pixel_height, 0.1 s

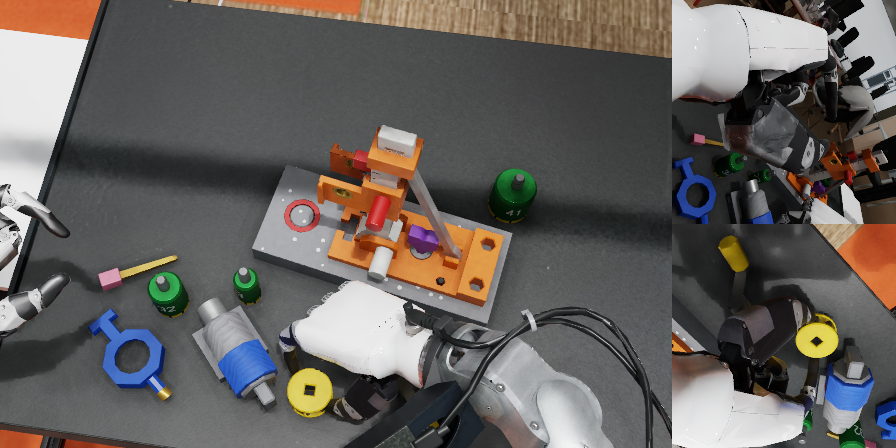R -21 740 169, -33 92 -22, -71 -8 70, 37, tips 11 77 184, 0 130 183, -11 82 116, -28 85 117, -46 87 119. L -193 546 217, 99 9 7, 3 37 -93, 25, tips 6 -82 183, -4 -125 180, -16 -84 118, -33 -83 117, -51 -87 118. Camera 765, 0 91 41, 100 0 0

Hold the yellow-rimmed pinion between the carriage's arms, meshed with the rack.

R309374055501501502463i500500500 L061256220500500500503t500499500i500500500m500500500
